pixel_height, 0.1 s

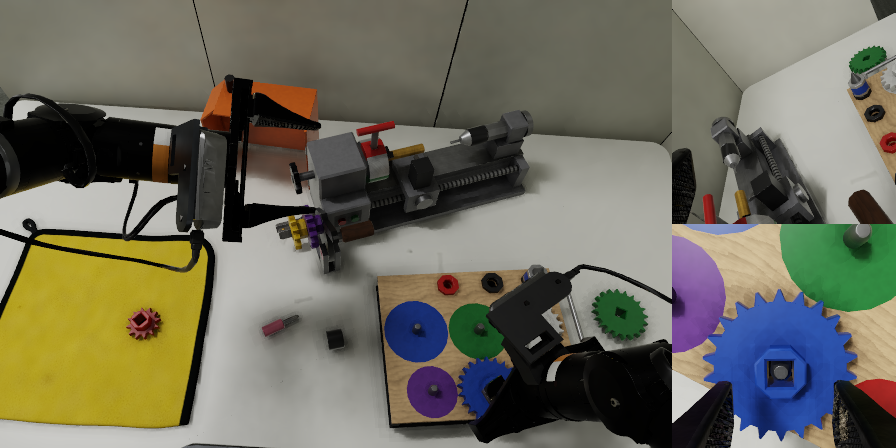R 197 605 139, -14 96 23, 84 -1 54, 41. L -31 431 322, 97 24 6, -6 48 -87, 81. Camera 708, 0 86 51, 100 0 0

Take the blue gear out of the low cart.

R501386089501501499501 L306167277
